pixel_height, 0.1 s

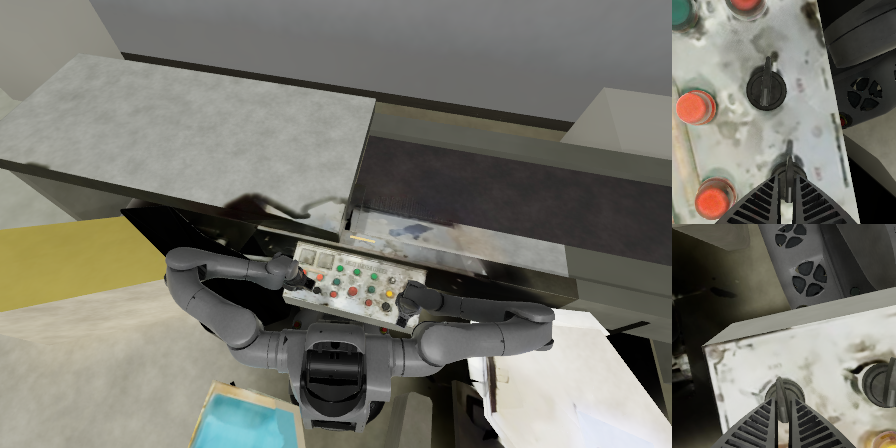R 287 1330 372, 12 98 14, -89 5 46, 9. L -171 1319 479, 2 99 15, -44 15 -89, 10. Camera 1354, -1 86 51, 100 1 0

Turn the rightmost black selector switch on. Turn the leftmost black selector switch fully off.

R406311024501510502501 L299286033500490499499
